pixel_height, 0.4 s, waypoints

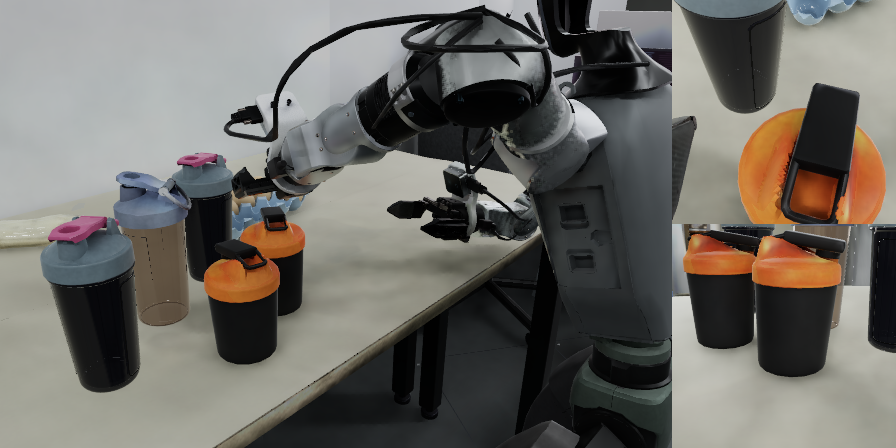R 112 318 805, -85 -20 -49, -50 0 86, 82. L -82 221 694, -41 45 79, 88 -2 47, 81. Camera 411, 0 37 93, 100 0 0

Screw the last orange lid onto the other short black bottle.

done
